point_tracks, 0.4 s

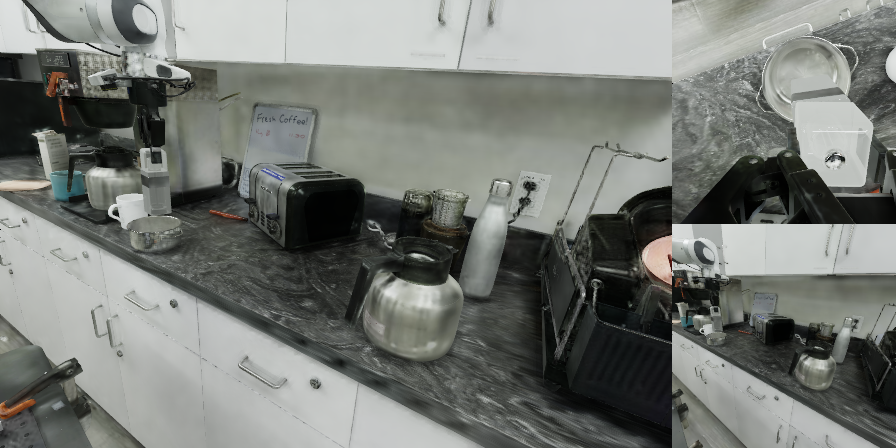R -428 -156 773, -9 95 31, -64 -29 71, 47. Camera 379, 9 -93 -35
0: (148.8, 102.9, 0.736)
1: (156.9, 159.4, 0.749)
2: (149.7, 155.1, 0.797)

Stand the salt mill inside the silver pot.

0: (142.9, 104.7, 0.721)
1: (150.2, 160.8, 0.752)
2: (147.3, 158.7, 0.771)
